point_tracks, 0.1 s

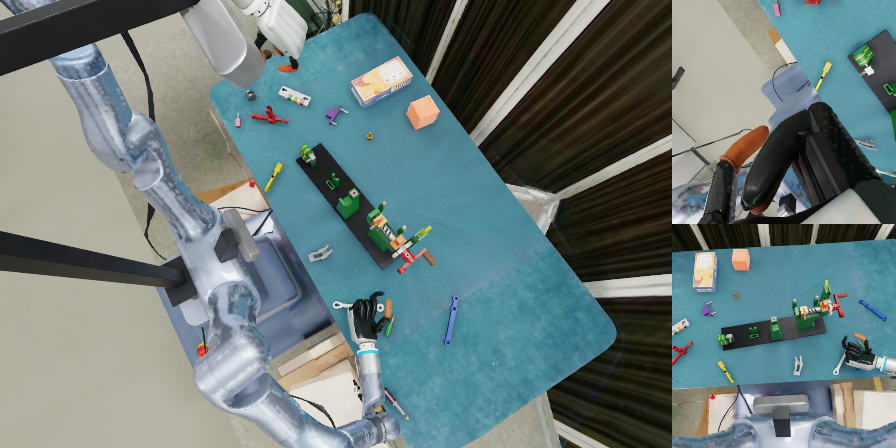R 137 204 925, 82 -56 11, -38 -40 83, 27, tips -37 94 114, -58 117 140, -43 77 79, -57 76 66, -73 78 56. L -144 -361 755, -45 45 77, 89 25 38, 29, tips 13 93 120, 35 125 142, 30 83 80, 44 81 69, 59 84 56. Camera 1051, 0 -24 -97
0: (349.9, 323.0, 0.913)
1: (389.7, 302.6, 0.906)
2: (381.2, 292.6, 0.945)
3: (-0.037, 0.094, 0.114)
4: (-0.058, 0.117, 0.140)
5: (-0.043, 0.077, 0.079)
6: (-0.057, 0.076, 0.066)
7: (-0.073, 0.078, 0.056)
10: (290.6, 15.1, 0.663)
11: (282.6, 69.1, 0.764)
12: (261.6, 59.8, 0.746)
13: (0.013, 0.093, 0.120)
14: (0.035, 0.125, 0.142)
15: (0.030, 0.083, 0.080)
16: (0.044, 0.081, 0.069)
17: (0.059, 0.084, 0.056)

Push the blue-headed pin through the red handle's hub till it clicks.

0: (344.6, 323.5, 0.906)
1: (386.3, 307.1, 0.911)
2: (377.7, 296.1, 0.946)
4: (-0.058, 0.117, 0.139)
10: (290.7, 15.1, 0.663)
11: (283.4, 69.5, 0.765)
12: (260.9, 59.5, 0.745)
13: (0.013, 0.094, 0.120)
14: (0.035, 0.124, 0.141)
